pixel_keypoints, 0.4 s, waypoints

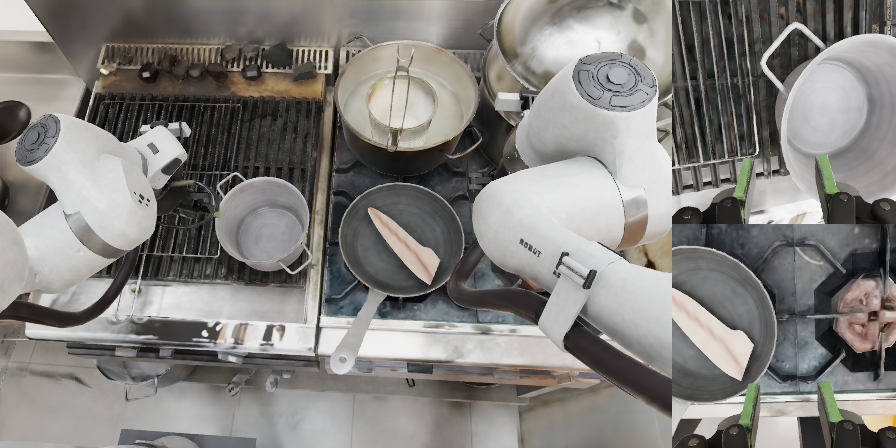R 255 -33 735, 4 27 96, 100 5 -5, 39. L -241 -24 855, 28 21 94, 96 -3 -28, 42. Camera 928, -3 -43 -90

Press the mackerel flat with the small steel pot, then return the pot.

done
